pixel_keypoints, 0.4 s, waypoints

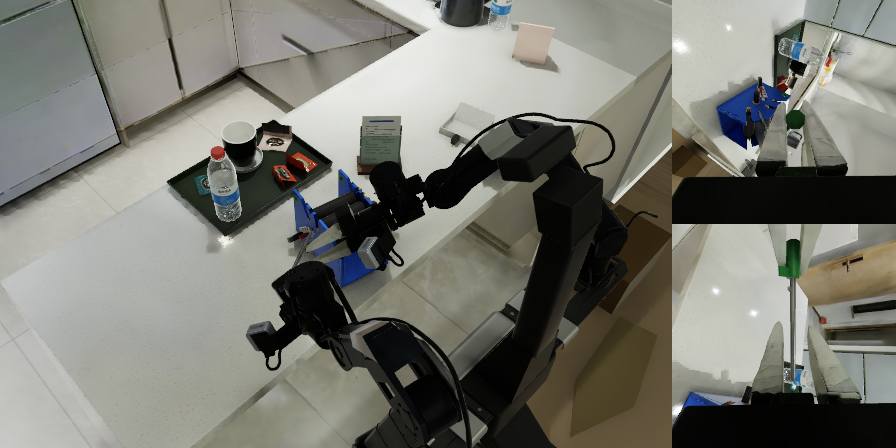R -40 55 1154, -89 44 10, -43 -76 -49, 23. L -91 111 1114, -45 -28 85, -45 -76 -48, 15. Camera 1148, 0 -66 -75

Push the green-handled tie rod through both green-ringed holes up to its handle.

R550493499497551501486522499 L477633500446588503451600497
